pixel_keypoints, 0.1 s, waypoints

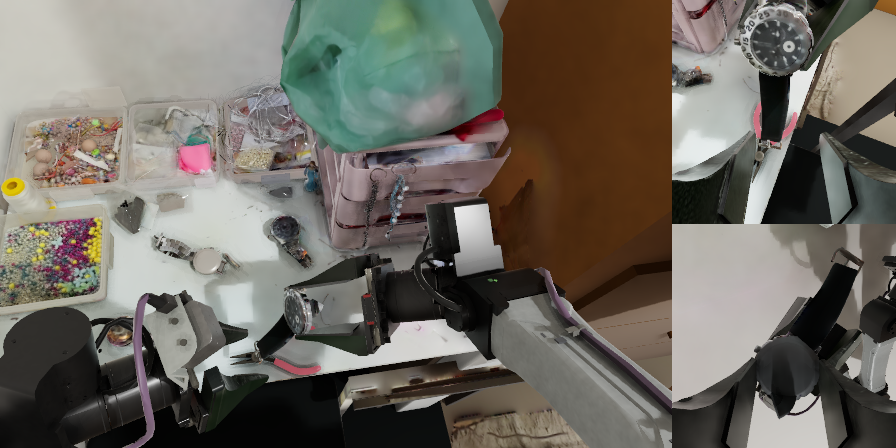R -33 94 523, -95 14 28, 13 99 -5, 49. L -97 145 521, 82 -22 52, 49 74 -46, 53. Camera 673, 8 -47 -88

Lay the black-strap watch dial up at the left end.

R578612500469610498471644502 L300751492427718495400638484
